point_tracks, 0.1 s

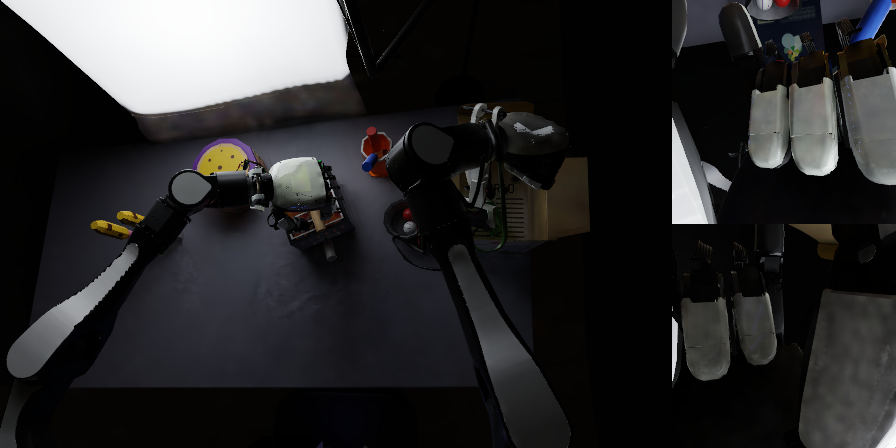R 268 -64 642, 12 6 99, -88 46 8, 44, tips 39 106 69, 43 38 74, 22 73 5, 37 71 -9, 48 71 -25. L -40 -6 783, 39 81 43, 91 -41 -5, 22, tips 44 -95 70, 44 -46 72, 22 -72 11, 34 -72 -3, 47 -70 -18. Camera 867, -20 -22 -96
0: (536.2, 167.6, 0.523)
1: (527.5, 173.3, 0.639)
2: (489.9, 192.5, 0.644)
3: (0.039, 0.106, 0.069)
4: (0.043, 0.038, 0.074)
5: (0.022, 0.073, 0.005)
6: (0.037, 0.071, -0.009)
7: (0.048, 0.071, -0.025)
10: (287.1, 165.7, 0.732)
11: (325.1, 216.5, 0.782)
12: (305.0, 225.6, 0.784)
13: (0.044, -0.095, 0.070)
14: (0.044, -0.046, 0.072)
15: (0.022, -0.072, 0.011)
16: (0.034, -0.072, -0.003)
17: (0.047, -0.070, -0.018)

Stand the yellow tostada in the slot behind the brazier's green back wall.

0: (536.7, 165.4, 0.516)
1: (528.8, 169.6, 0.633)
2: (487.0, 190.8, 0.638)
10: (273.6, 156.2, 0.714)
11: (318.6, 205.3, 0.763)
12: (296.1, 217.6, 0.766)
13: (0.044, -0.094, 0.069)
14: (0.044, -0.047, 0.072)
